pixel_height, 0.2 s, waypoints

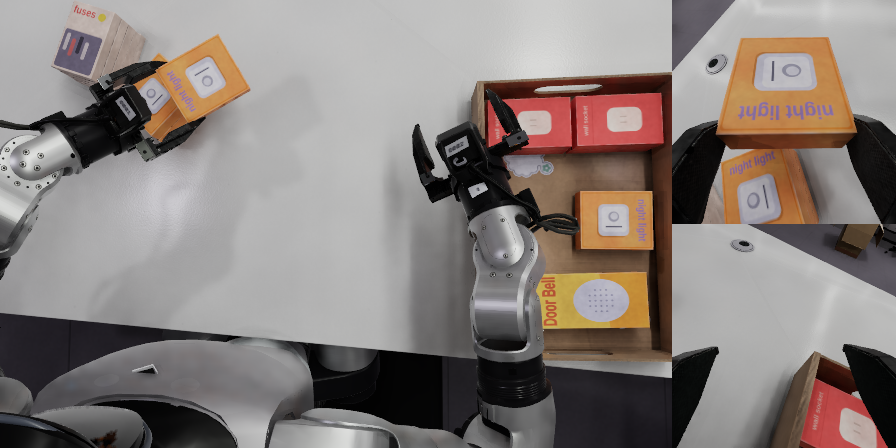R 45 621 158, -24 43 87, 90 -24 36, 77. L -257 615 190, 64 54 55, 47 29 -83, 64. Camera 740, -13 99 7, 99 13 0

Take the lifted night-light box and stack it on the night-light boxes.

R491135126500546536501 L133100119485479478486
